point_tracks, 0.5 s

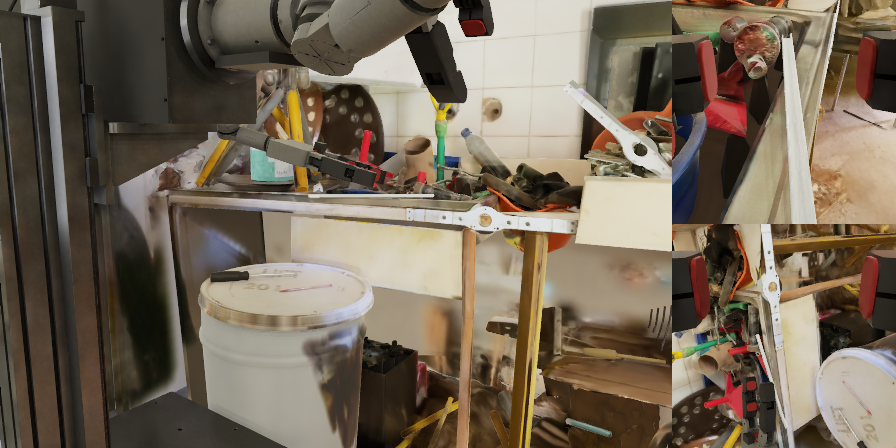R 189 -242 811, 45 50 74, -40 85 -34, 106. L 104 -123 1463, 92 32 -24, -31 18 -93, 103. Camera 218, 1 -98 -18
0: (439.7, -7.5, 0.722)
1: (478.4, 27.7, 0.832)
2: (450.8, 92.2, 0.789)
10: (333.8, 164.3, 1.493)
11: (369.4, 179.8, 1.406)
12: (380.8, 175.2, 1.521)

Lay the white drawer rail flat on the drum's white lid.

0: (439.7, -7.5, 0.722)
1: (478.5, 27.6, 0.832)
2: (450.9, 92.2, 0.789)
10: (333.8, 168.6, 1.493)
11: (369.2, 184.4, 1.405)
12: (380.9, 179.3, 1.523)
